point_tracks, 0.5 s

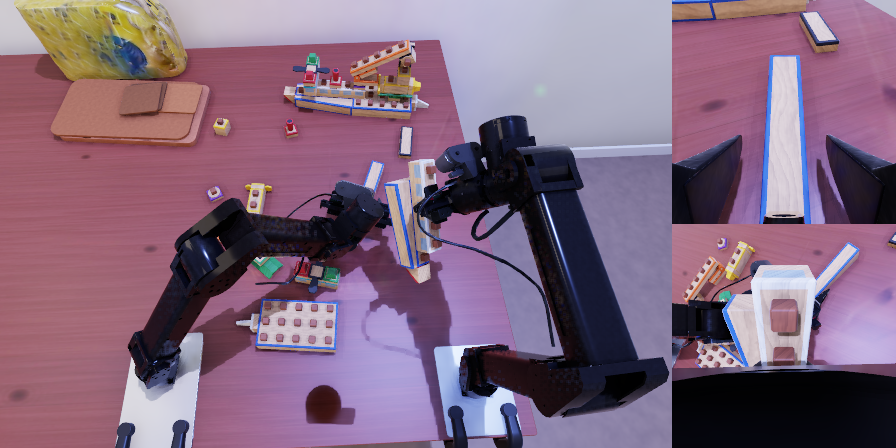R 156 -29 708, -51 15 85, 81 -24 53, 31. L 69 -61 962, 28 -49 83, 95 28 -16, 61. Camera 851, 0 -47 -88
0: (481.4, 192.2, 0.606)
1: (414.9, 210.7, 0.694)
2: (435.4, 204.3, 0.721)
10: (352.5, 222.9, 0.863)
11: (381.6, 203.0, 0.955)
12: (348.6, 193.8, 0.968)

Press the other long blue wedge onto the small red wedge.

0: (481.3, 192.3, 0.606)
1: (421.3, 208.7, 0.702)
2: (429.3, 206.3, 0.713)
10: (355.2, 217.9, 0.881)
11: (383.9, 199.1, 0.973)
12: (351.5, 190.0, 0.987)
